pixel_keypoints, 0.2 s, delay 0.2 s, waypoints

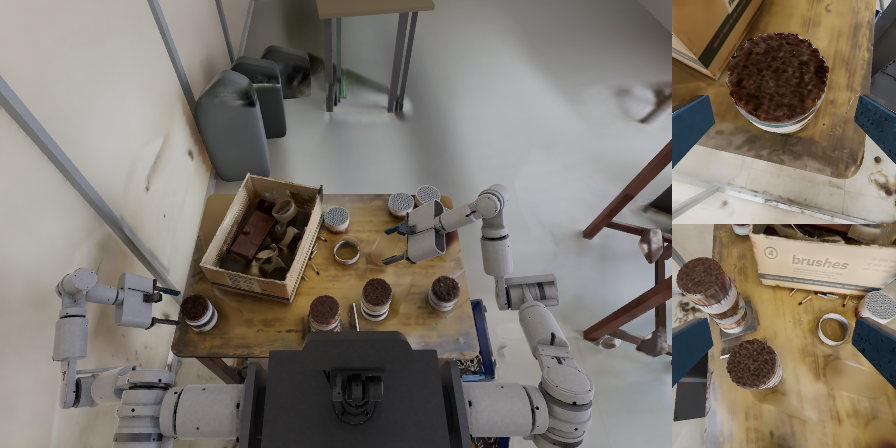R 153 65 1170, -66 34 67, 12 -83 55, 94. L -519 271 1293, 61 31 73, 21 82 -53, 94. Camera 1362, -1 -55 -84

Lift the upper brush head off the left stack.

R585513500551561498553507502 L309619517344655513344603517
